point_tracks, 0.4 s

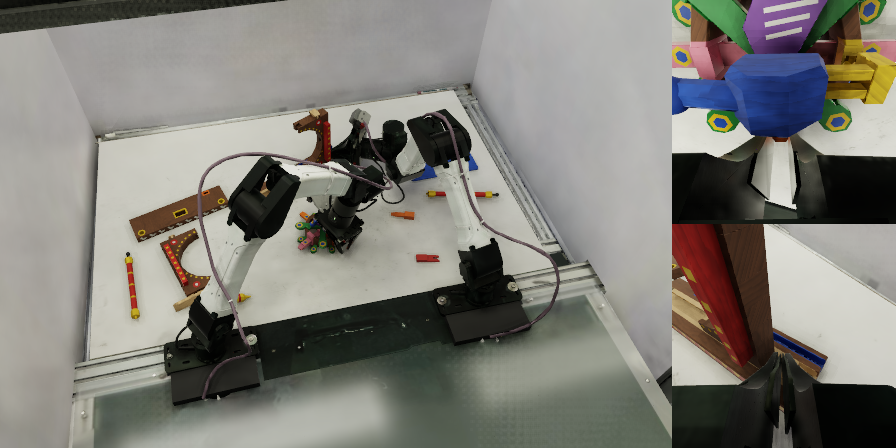R -11 -200 1566, -96 -20 21, 28 -75 60, 0. L 17 53 1402, -20 47 86, 71 -54 46, 14. Camera 1148, 0 -62 -78
0: (374.1, 159.6, 1.541)
1: (331.2, 154.6, 1.560)
2: (333.2, 149.7, 1.572)
10: (353.7, 222.5, 1.298)
11: (347.5, 241.4, 1.409)
12: (338.0, 248.9, 1.394)

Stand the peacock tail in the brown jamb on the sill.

0: (374.1, 159.5, 1.541)
1: (331.2, 154.5, 1.560)
2: (333.2, 149.7, 1.572)
10: (354.3, 211.4, 1.267)
11: (346.6, 232.6, 1.376)
12: (340.9, 237.2, 1.367)
